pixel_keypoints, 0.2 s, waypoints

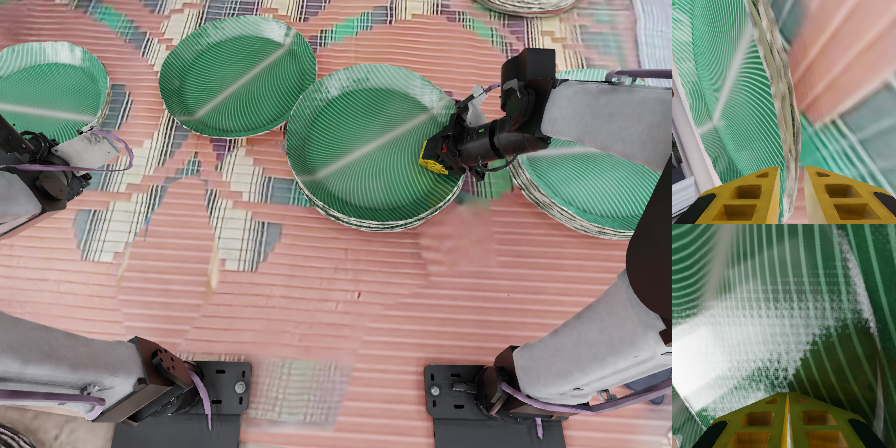R 159 -114 588, -58 6 81, 74 45 50, 0. L -487 -113 589, -48 -36 80, 39 72 57, 12. Camera 557, -2 -35 -94

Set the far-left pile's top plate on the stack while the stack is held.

R654386512588409516596418514 L211427509233413505219394511
